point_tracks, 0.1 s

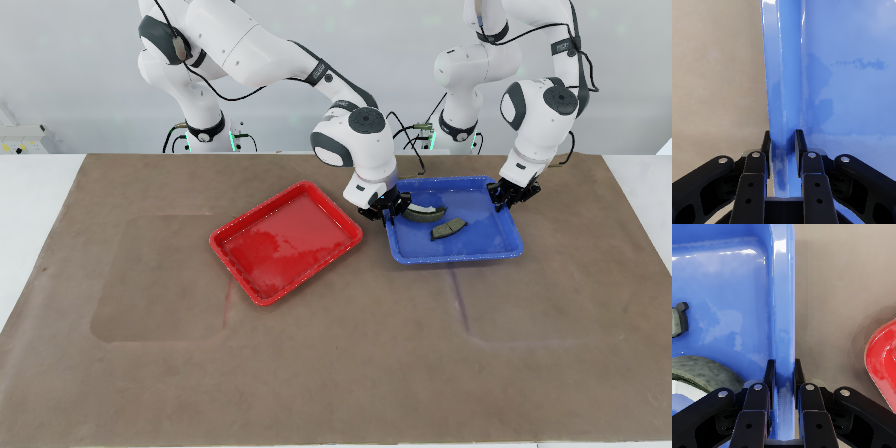R 134 -8 1039, 23 56 79, -97 19 15, 18. L 445 -46 1076, -1 58 81, -100 4 -4, 22. Camera 897, 2 -58 -81
0: (381.6, 191.6, 0.943)
1: (395.5, 219.4, 1.036)
2: (380.9, 222.3, 1.041)
10: (519.6, 176.2, 0.979)
11: (494.8, 207.0, 1.076)
12: (510.4, 206.4, 1.077)

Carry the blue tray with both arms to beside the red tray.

0: (382.4, 196.9, 0.952)
1: (392.5, 224.0, 1.047)
2: (384.8, 225.6, 1.050)
10: (518.7, 179.1, 0.989)
11: (497.5, 209.3, 1.086)
12: (504.8, 208.9, 1.087)
